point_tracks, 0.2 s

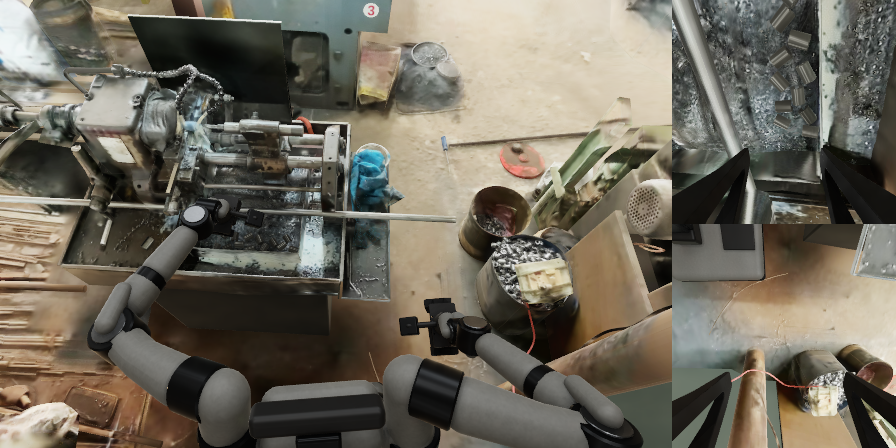R 253 273 1078, -8 37 93, -6 -93 37, 89. L -297 0 1176, 1 31 95, -18 94 -30, 55. Camera 1223, 0 -47 -88
0: (449.1, 322.6, 0.967)
1: (436.9, 351.5, 1.058)
2: (430.8, 308.5, 1.098)
10: (219.1, 209.3, 1.062)
11: (227.2, 236.5, 1.165)
12: (234.0, 211.6, 1.188)

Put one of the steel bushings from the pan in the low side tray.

0: (449.6, 322.4, 0.966)
1: (437.6, 350.9, 1.058)
2: (431.6, 307.9, 1.097)
10: (218.5, 210.5, 1.064)
11: (226.6, 238.2, 1.165)
12: (233.5, 212.7, 1.190)
